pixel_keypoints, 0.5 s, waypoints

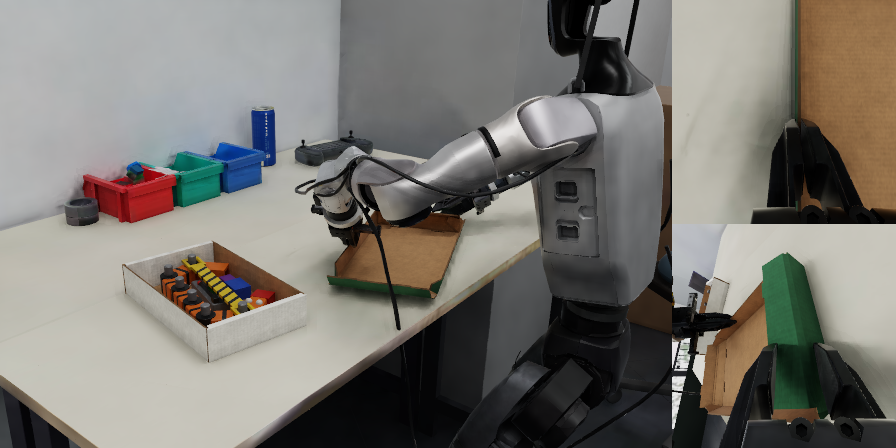R 194 -22 1306, -88 48 4, 30 48 83, 31. L 27 31 1190, 19 52 83, 96 10 -28, 2. Camera 478, 0 -94 -35

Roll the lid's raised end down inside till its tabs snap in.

R650426482595482493600488493 L504470503522526504512525503
